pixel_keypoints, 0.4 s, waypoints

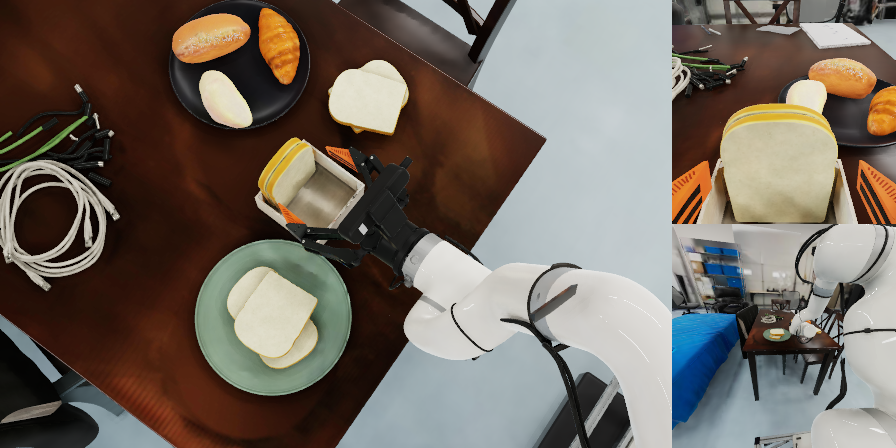R -56 -78 1396, -76 -53 38, 62 -77 17, 119. Camera 1429, 0 -25 -97

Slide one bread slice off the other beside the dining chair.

R533470472458474498512371490
